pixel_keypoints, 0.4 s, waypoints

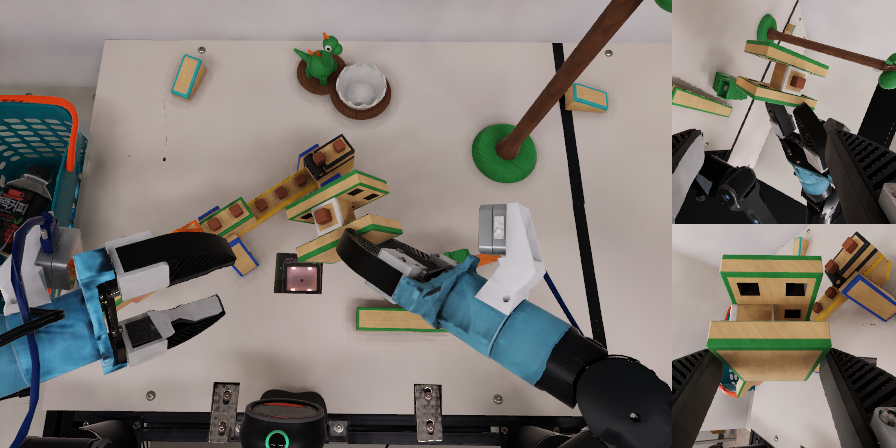R 35 22 480, -72 -44 54, 56 9 82, 63. L -110 54 427, 82 -26 52, 27 -62 -74, 80. Camera 690, 0 -28 -96

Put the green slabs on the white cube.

R630661482500599486520587426 L231676483391568474367617505
